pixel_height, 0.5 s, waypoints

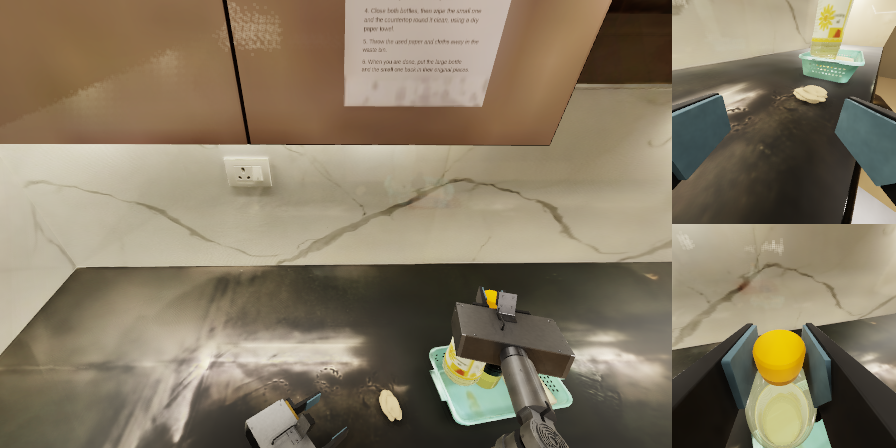R 293 478 393, 23 26 94, 97 -1 -23, 31. L -18 726 285, 74 26 62, 64 0 -77, 82. Base. Camera 794, 0 61 79, 100 0 0

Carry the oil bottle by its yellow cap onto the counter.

R494290338501500500469 L328417068 B500500500
